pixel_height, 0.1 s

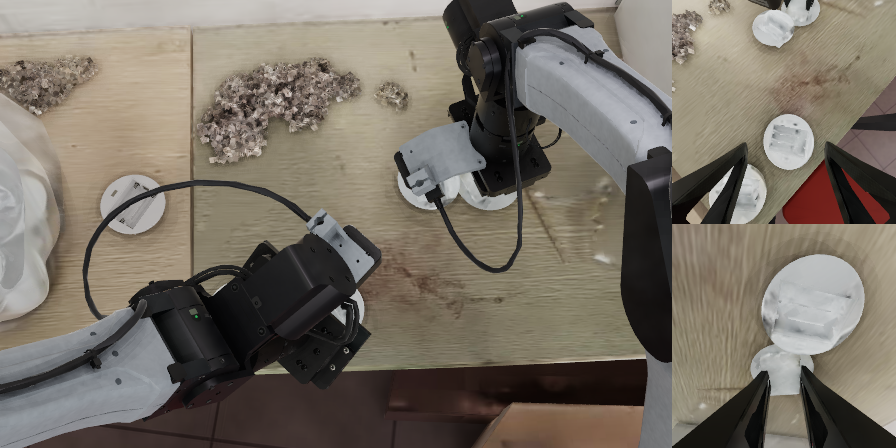R 173 823 374, 5 100 0, -37 2 93, 34. L -3 788 222, 37 83 41, 73 0 -68, 81. Camera 839, 1 93 36, 100 -1 0

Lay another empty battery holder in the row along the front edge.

R501169036499500499489 L321303051500500500501
